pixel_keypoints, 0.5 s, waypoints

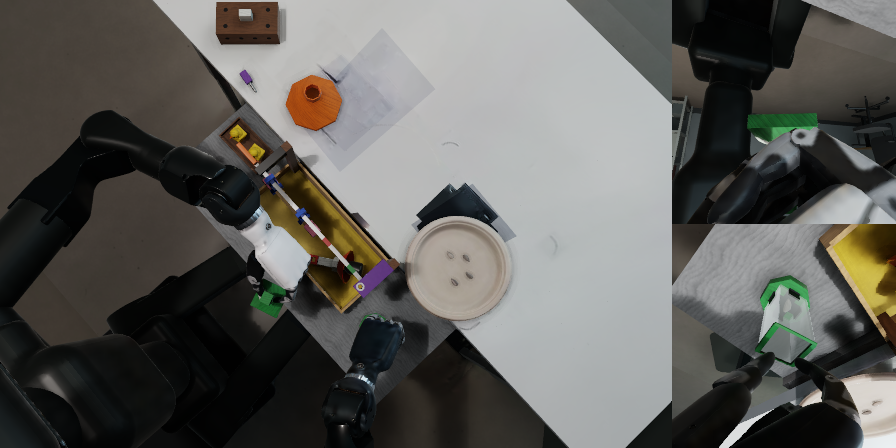R 89 221 1037, 30 10 95, -1 -99 11, 18, tips -10 89 177, -15 128 188, -23 87 125, -40 84 125, -57 84 116. L -120 133 926, -34 78 53, 90 44 -6, 16, tips 21 100 168, 22 143 173, 26 104 118, 46 107 114, 62 108 107. Camera 1102, 0 -10 -100

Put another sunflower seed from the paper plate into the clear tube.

R541660492553668493555644493t500500500i500500500 L453536500439614501429607500t500500500i500500500
